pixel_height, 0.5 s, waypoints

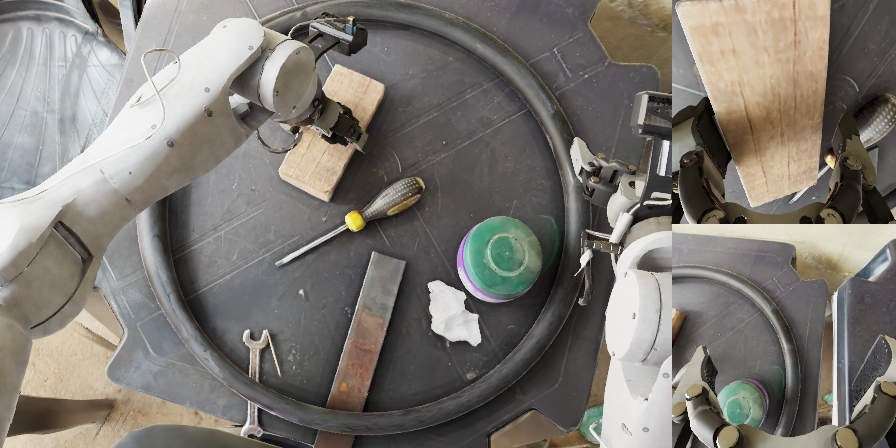R 312 822 255, 12 59 80, 99 0 -15, 121. L 1 1044 350, 34 94 2, 83 -28 -48, 90. Camera 1073, 0 98 21, 100 0 0

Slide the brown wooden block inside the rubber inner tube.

L340131037500500499501
